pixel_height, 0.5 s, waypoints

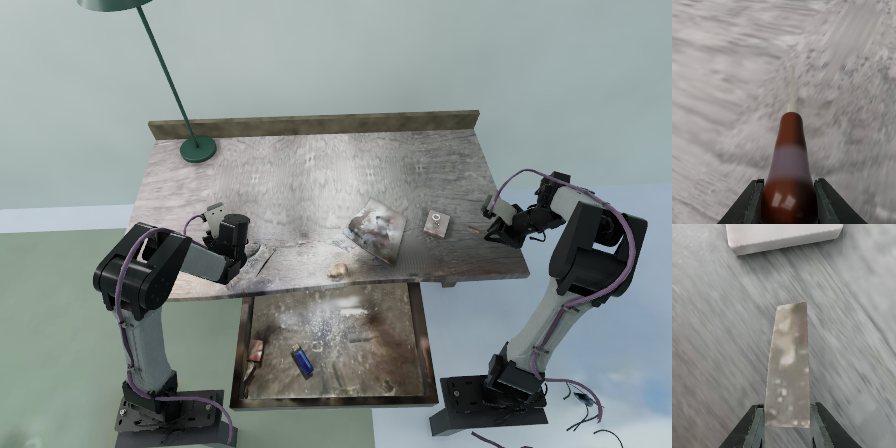R 412 821 535, -42 87 27, 53 0 85, 20. L -321 842 570, -43 44 79, 88 0 48, 21. Camera 884, 0 82 57, 100 0 0

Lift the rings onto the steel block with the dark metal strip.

R487238042504497507480 L221228042500500500479
